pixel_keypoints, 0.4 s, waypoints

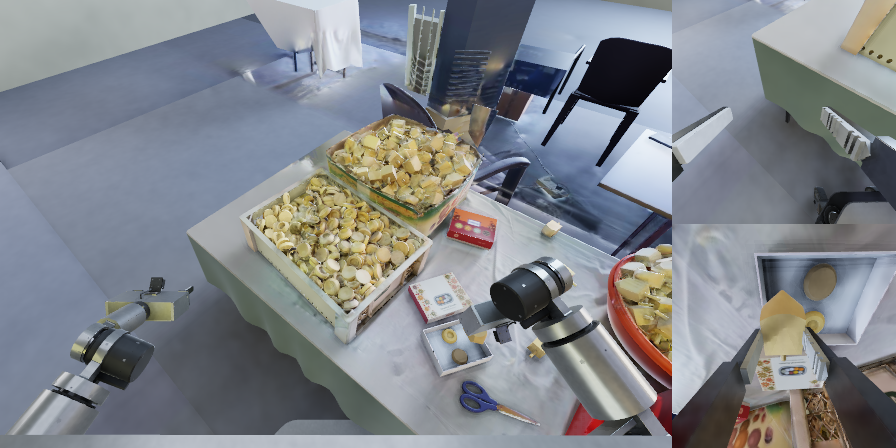R 338 246 758, -3 56 83, -96 22 -17, 33. L -424 172 837, -1 -11 99, 100 1 1, 78. Base. Camera 812, -1 -67 -75

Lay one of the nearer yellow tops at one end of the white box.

R664637498648658497635665500 L313623500358598500321598500 B500500500
